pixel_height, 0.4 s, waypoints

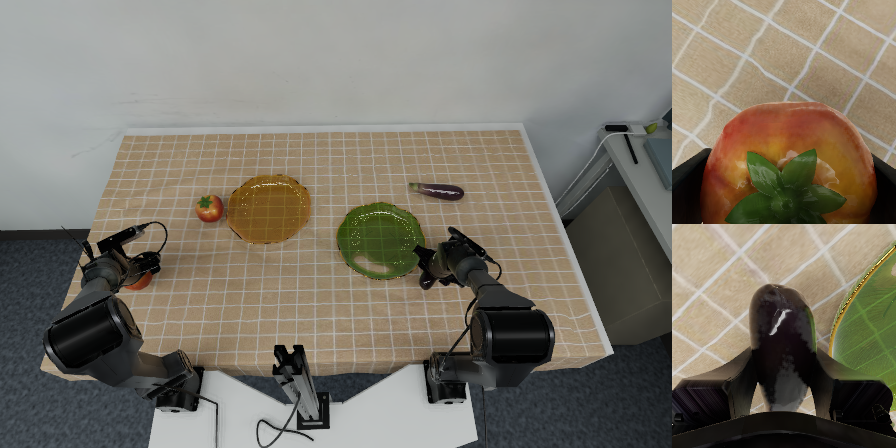R 256 898 419, 4 96 29, -79 -14 60, 36. L -500 888 401, -22 91 35, 85 -1 53, 76. Camera 954, 0 85 53, 100 0 0

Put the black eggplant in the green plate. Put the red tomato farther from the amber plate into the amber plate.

R434264082501500500464 L135268093501501501459
